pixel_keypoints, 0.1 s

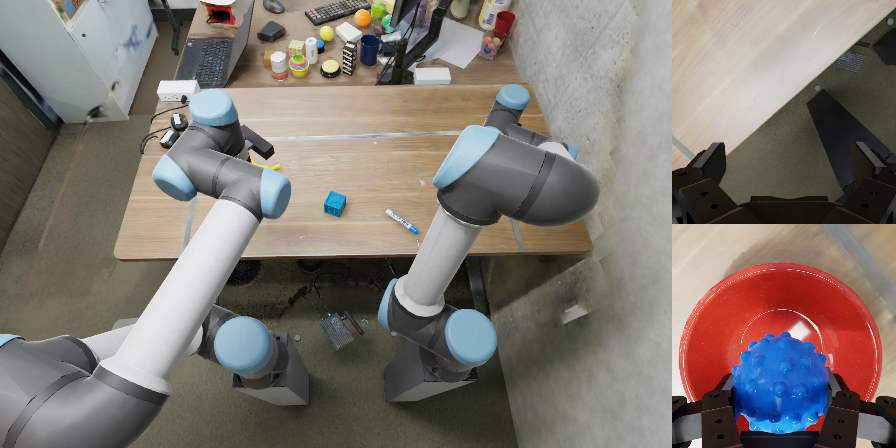R 451 -185 1204, 0 47 88, 76 57 -31, 49. L -216 -62 903, -1 48 87, 76 57 -31, 85. Camera 1062, 0 -48 -88

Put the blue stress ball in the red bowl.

R649383515633416508641423519 L399415500
